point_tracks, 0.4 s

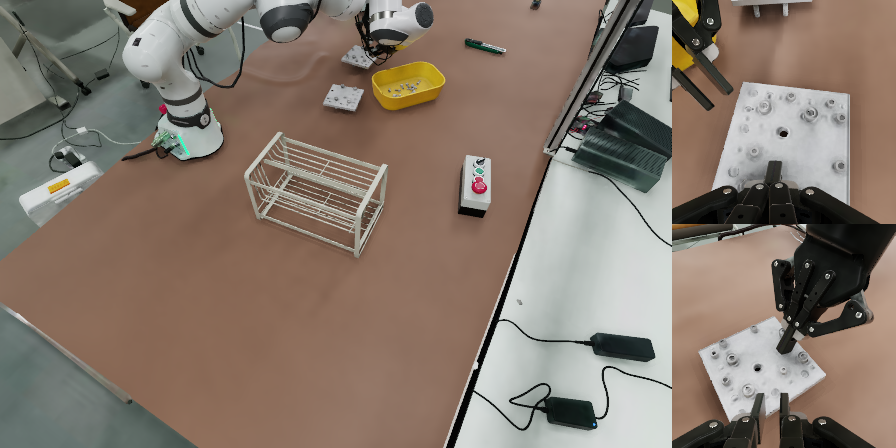R 148 -633 1439, -30 -11 95, 89 -39 24, 17. L 122 -687 1508, -19 90 39, -93 -29 23, 0. Camera 869, -1 -59 -81
0: (389.8, 42.9, 1.326)
1: (371.5, 55.1, 1.435)
2: (380.0, 52.2, 1.444)
10: (374.3, 13.4, 1.462)
11: (364.8, 47.2, 1.511)
12: (369.7, 48.1, 1.506)

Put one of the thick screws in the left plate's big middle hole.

0: (392.6, 29.6, 1.277)
1: (381.4, 62.4, 1.374)
2: (387.6, 57.6, 1.390)
10: (374.4, 13.6, 1.461)
11: (364.8, 47.4, 1.511)
12: (369.7, 48.4, 1.507)
